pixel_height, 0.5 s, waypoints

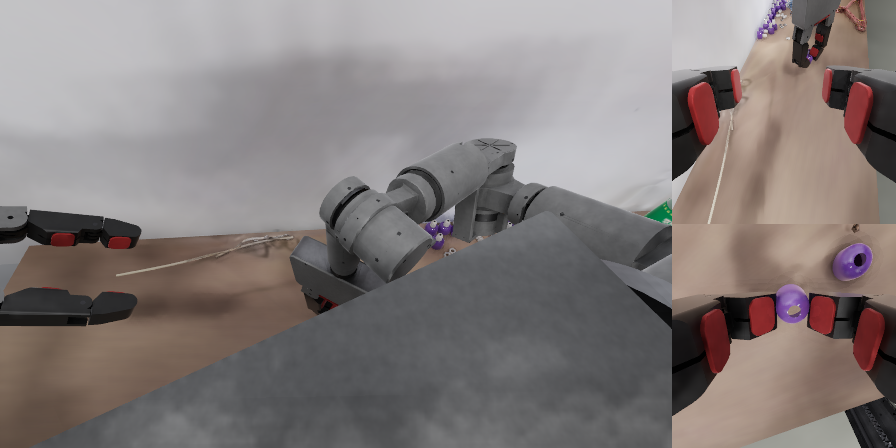R 8 734 214, 0 100 -1, 88 -1 -48, 8. L -343 470 222, 76 61 21, 24 4 -97, 106. Base. Head -25 55. Camera 778, -1 84 55, 100 1 0

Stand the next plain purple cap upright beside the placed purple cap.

R343322030501500500492 L127269309500500500499 B500500500 E501499
